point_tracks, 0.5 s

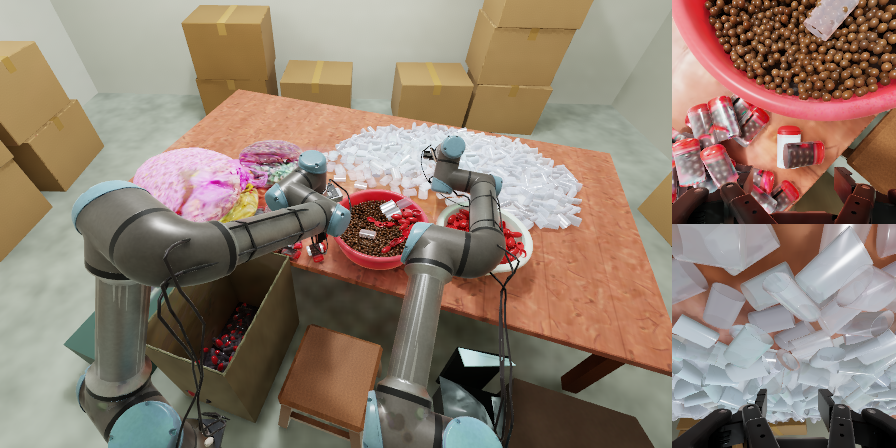R 427 -275 1422, 12 -7 99, -99 -12 11, 54. L -71 29 1131, -3 63 77, 37 73 -58, 81. Camera 952, 0 -69 -73
0: (443.0, 154.6, 1.303)
1: (446.4, 159.5, 1.418)
2: (428.4, 157.7, 1.426)
10: (314.1, 208.7, 1.038)
11: (319.8, 244.1, 1.102)
12: (309.8, 221.7, 1.161)

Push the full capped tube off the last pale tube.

0: (443.0, 154.7, 1.303)
1: (446.5, 159.5, 1.418)
2: (428.4, 157.7, 1.426)
10: (316.9, 223.2, 1.052)
11: (321.2, 255.1, 1.127)
12: (311.0, 231.0, 1.176)
